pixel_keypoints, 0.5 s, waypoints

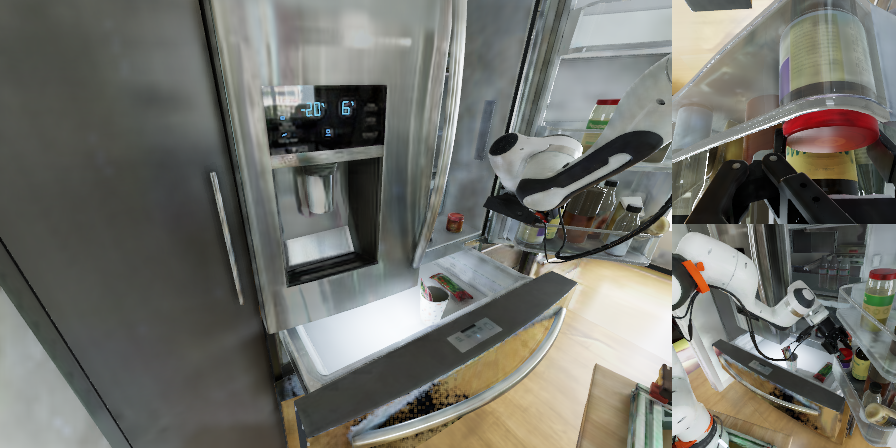R 643 -28 859, 68 49 54, -39 -38 84, 63. Camera 499, -2 -90 -43

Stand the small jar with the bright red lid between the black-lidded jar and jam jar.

R690421439714449459699443423
